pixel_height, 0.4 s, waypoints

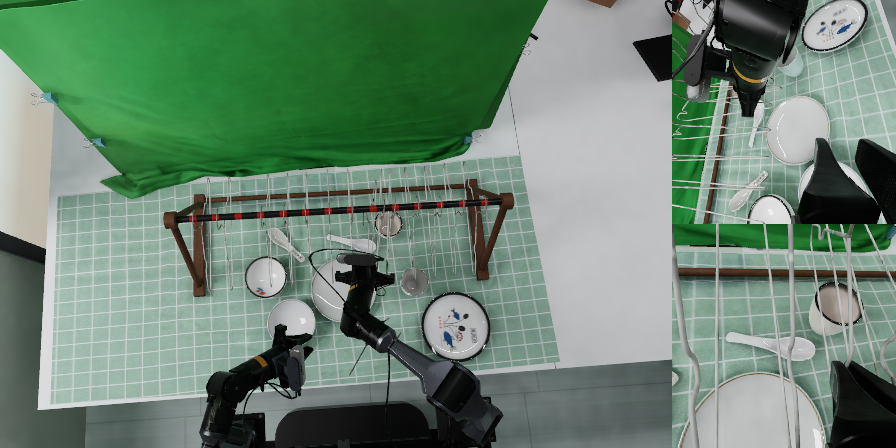R 83 1381 249, 19 70 69, 98 -20 -7, 2. L -67 1280 39, 66 63 40, 6 49 -87, 26. Camera 1524, 0 97 24, 100 0 0

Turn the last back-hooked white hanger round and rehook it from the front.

R375307223510483527498 L307344244500500500501
